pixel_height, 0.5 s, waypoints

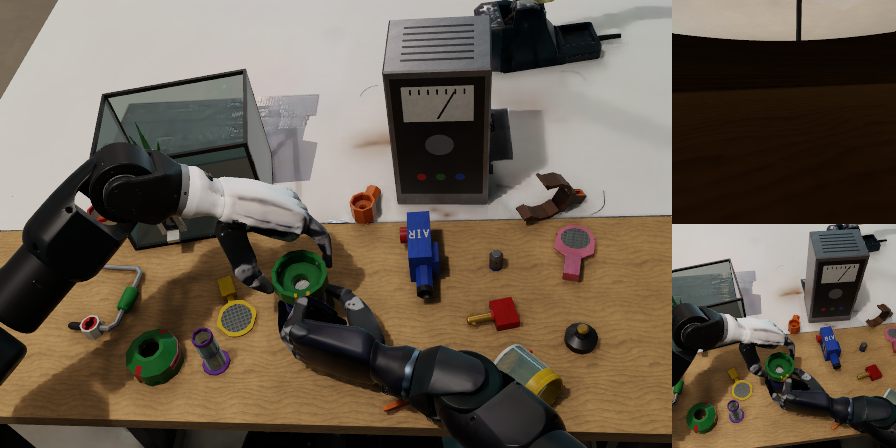R -134 677 460, -38 21 90, -92 -1 -39, 47, tips -18 69 182, -20 138 190, -26 87 129, -44 91 126, -64 96 121. L -139 633 462, 19 87 -46, 92 0 39, 62, tips 9 84 159, 8 170 163, 19 114 109, 36 109 105, 54 114 103. Camera 710, -11 76 64, 99 14 0

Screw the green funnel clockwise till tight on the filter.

R311307018497501498453t500500500i500500500 L294274076500501501517t500498500i499506499r500500500
